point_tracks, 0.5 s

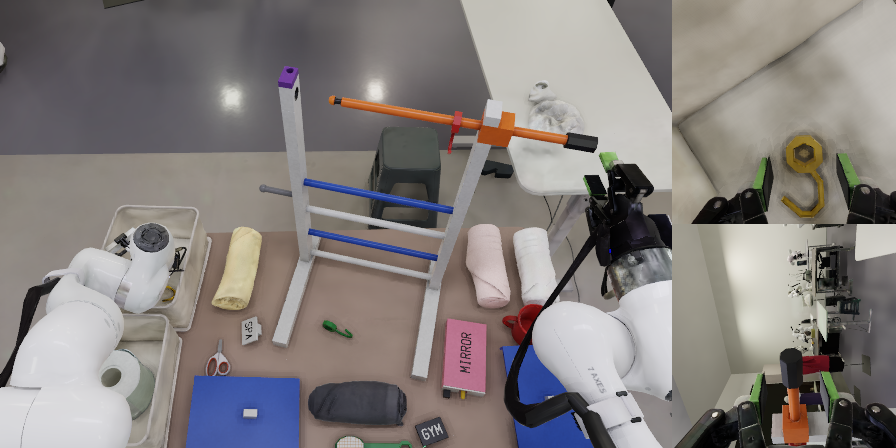R 414 -85 805, -4 -83 56, -1 56 83, 53. L -464 155 1332, -29 37 88, 54 -70 47, 61. Camera 1233, 0 -55 -84
0: (627.4, 233.9, 0.738)
1: (610.8, 153.9, 0.775)
2: (590.6, 184.1, 0.836)
10: (155.8, 270.6, 1.226)
11: (167.5, 272.3, 1.351)
12: (145.8, 295.8, 1.313)

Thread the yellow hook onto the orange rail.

0: (627.3, 234.0, 0.738)
1: (611.1, 153.8, 0.774)
2: (590.6, 184.4, 0.836)
10: (155.8, 272.0, 1.238)
11: (167.4, 273.5, 1.363)
12: (145.9, 296.8, 1.325)
